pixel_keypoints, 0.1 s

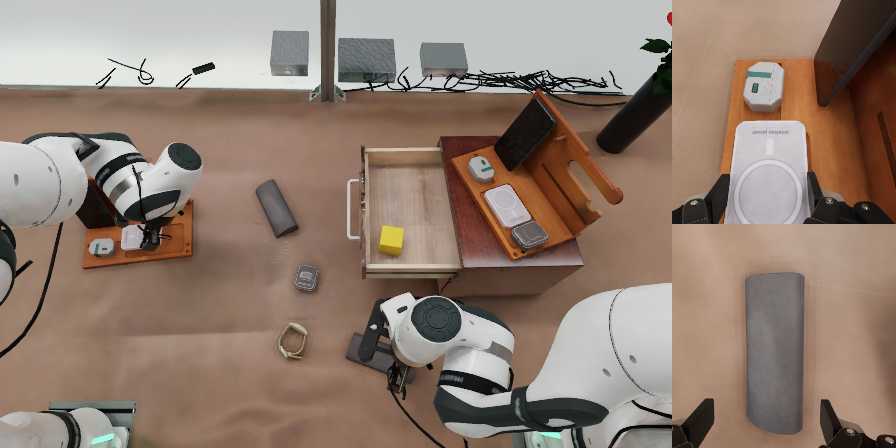R 141 300 921, -2 45 89, 35 -83 43, 88. L -485 26 1059, -57 45 69, -15 -88 45, 66. Camera 1021, 2 -45 -89

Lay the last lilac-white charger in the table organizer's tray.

R573687500556740498570665502 L325484499312504490311528507
